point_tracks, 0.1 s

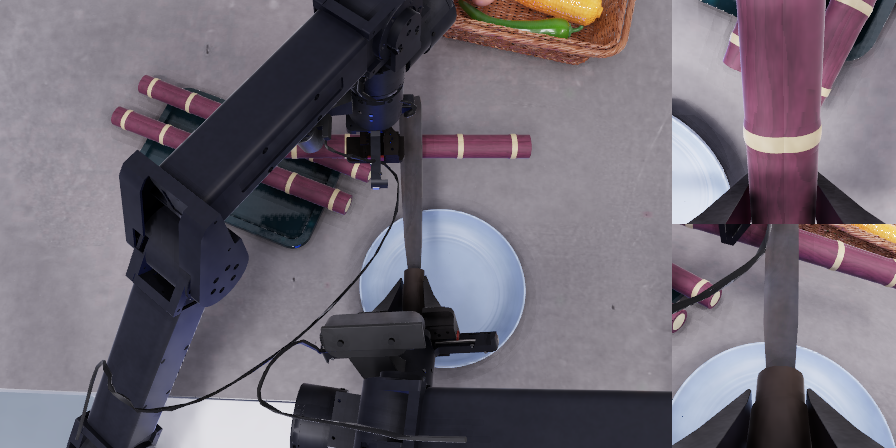R 81 68 735, 17 -67 73, 94 -10 -32, 26. L 47 -90 817, 5 37 93, 1 -93 37, 28. Camera 852, -7 -36 -93
0: (401.9, 384.9, 0.648)
1: (392.9, 290.7, 0.743)
2: (435.7, 287.5, 0.728)
10: (376.9, 89.9, 0.705)
11: (376.3, 128.2, 0.825)
12: (376.8, 165.0, 0.808)

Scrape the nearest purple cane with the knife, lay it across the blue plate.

0: (403.9, 386.4, 0.658)
1: (404.5, 293.1, 0.750)
2: (423.1, 291.7, 0.744)
10: (376.9, 89.5, 0.704)
11: (377.5, 138.8, 0.819)
12: (377.6, 154.1, 0.812)
